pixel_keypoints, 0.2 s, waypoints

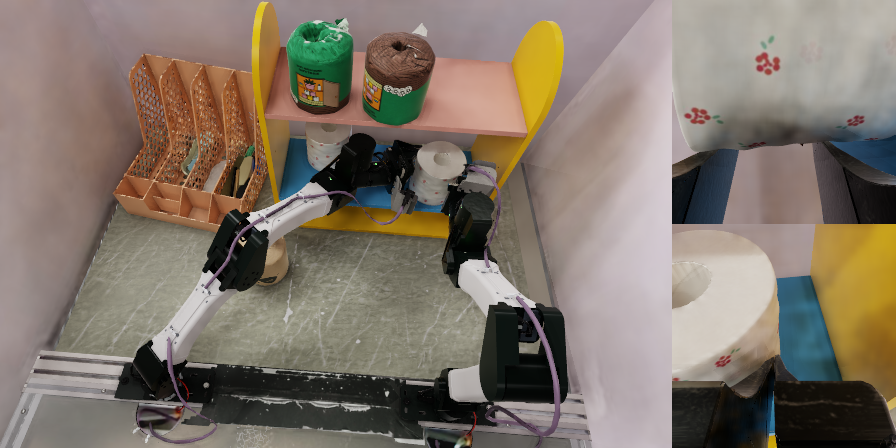R 286 -90 928, 19 -78 59, 98 18 -7, 0. L 193 -155 956, 95 -12 27, -13 65 75, 55. Camera 933, 2 -52 -85

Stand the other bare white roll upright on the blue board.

R615502505604440501612441504 L539423507581438499589406506
